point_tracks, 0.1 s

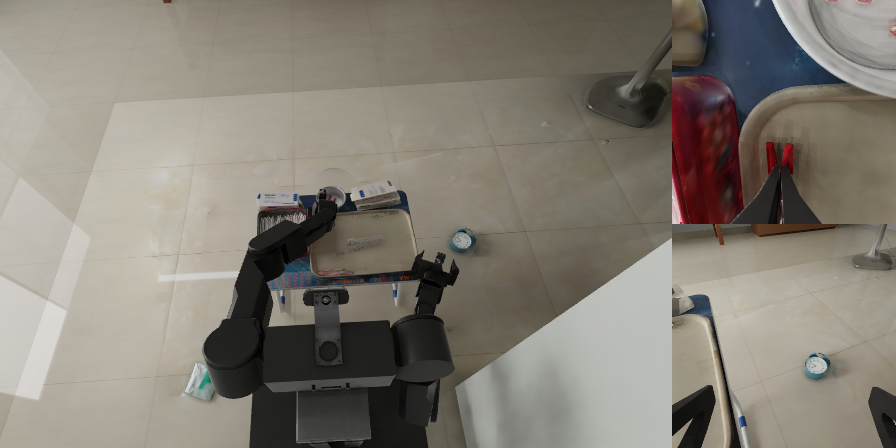R 349 117 1335, 35 -61 71, 93 30 -20, 99. L -72 2 1493, -21 33 92, 98 10 19, 1. Camera 1294, -2 -52 -85
0: (431.5, 283.3, 1.250)
1: (420.7, 252.8, 1.347)
2: (454.9, 263.8, 1.323)
10: (323.0, 213.4, 1.382)
11: (320.0, 224.9, 1.495)
12: (314.5, 224.3, 1.491)

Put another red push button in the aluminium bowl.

0: (431.4, 283.3, 1.250)
1: (420.7, 252.8, 1.347)
2: (454.9, 263.8, 1.323)
10: (320.7, 205.9, 1.354)
11: (317.4, 217.0, 1.468)
12: (312.1, 216.4, 1.464)
